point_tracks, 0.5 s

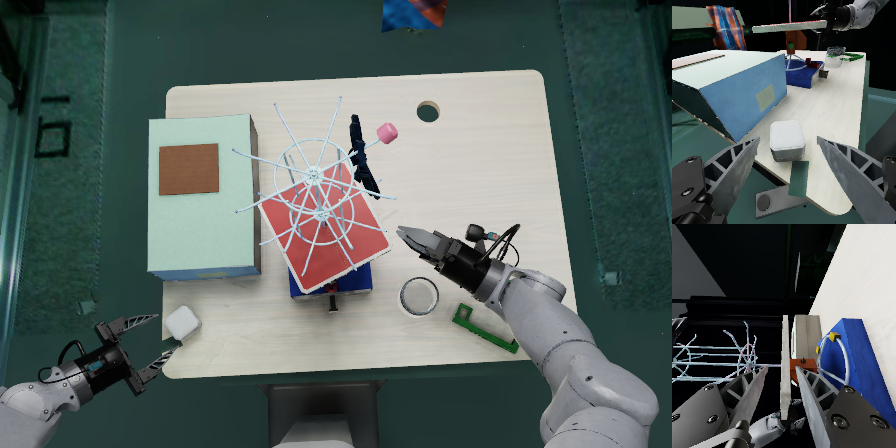R 116 14 1026, -87 -48 13, 3 22 97, 33. L -316 202 1089, 69 -40 60, 57 81 -12, 67. Camera 1163, 0 -23 -97
0: (465.7, 266.2, 1.011)
1: (404.6, 228.9, 1.001)
2: (402.0, 235.3, 1.052)
10: (101.9, 370.3, 1.017)
11: (175.8, 354.2, 1.084)
12: (150.1, 314.6, 1.094)

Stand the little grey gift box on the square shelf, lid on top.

0: (465.8, 266.4, 1.011)
1: (404.7, 229.1, 1.001)
2: (402.1, 235.5, 1.052)
10: (100.0, 371.4, 1.024)
11: (173.9, 356.4, 1.090)
12: (148.3, 317.0, 1.104)
